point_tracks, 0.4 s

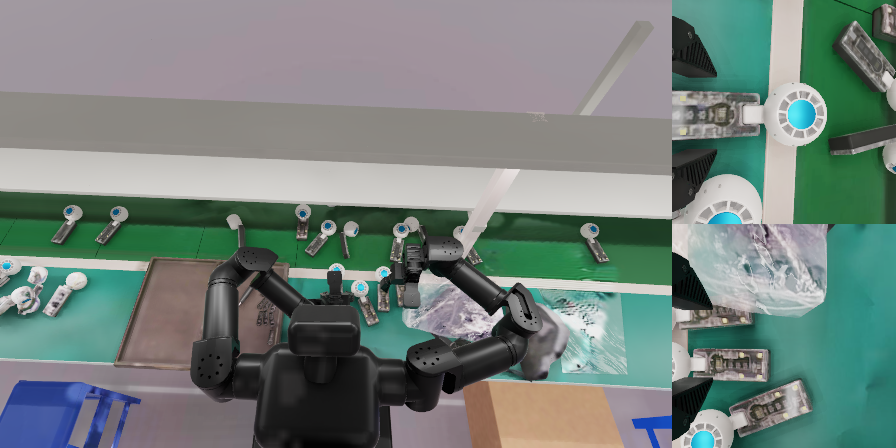R 211 228 1314, -2 48 88, -100 -4 0, 61. L 3 267 1408, -3 3 100, 100 -1 3, 65. Camera 1342, 2 -55 -83
0: (402.0, 277.0, 1.208)
1: (407.6, 289.5, 1.314)
2: (384.7, 288.5, 1.314)
10: (338.0, 300.5, 1.288)
11: (348.1, 294.9, 1.409)
12: (325.4, 295.2, 1.406)

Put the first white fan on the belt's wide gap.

0: (402.0, 277.0, 1.208)
1: (407.8, 289.5, 1.313)
2: (384.5, 288.5, 1.314)
10: (338.0, 300.2, 1.291)
11: (347.7, 294.5, 1.412)
12: (325.8, 294.8, 1.409)
